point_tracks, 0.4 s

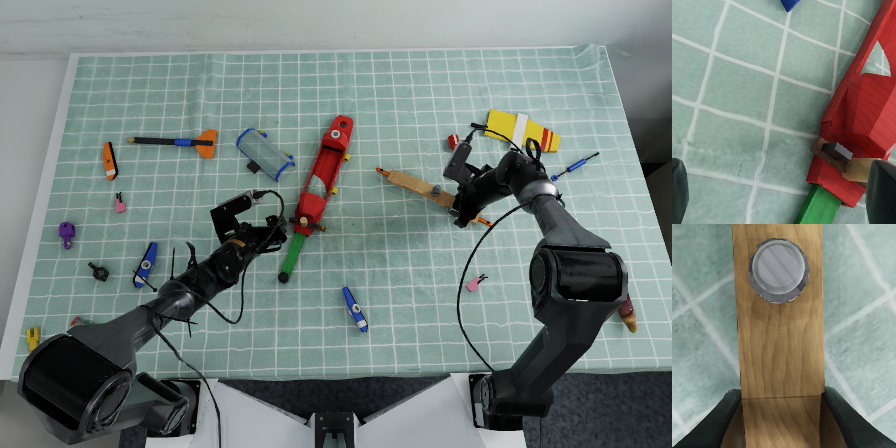R 261 -41 974, -23 21 95, 49 -82 30, 30. L -143 9 911, 24 -32 92, 88 -33 -35, 75. Camera 928, 0 -36 -93
0: (486.9, 188.9, 0.860)
1: (451.9, 214.2, 0.966)
2: (461.4, 195.8, 0.981)
10: (239.2, 250.5, 0.801)
11: (285.0, 220.6, 0.894)
12: (246.4, 236.1, 0.927)

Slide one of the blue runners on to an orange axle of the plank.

0: (486.9, 188.9, 0.860)
1: (453.1, 211.9, 0.968)
2: (460.2, 198.1, 0.979)
10: (218.4, 244.6, 0.795)
11: (260.4, 211.8, 0.891)
12: (234.5, 238.7, 0.923)
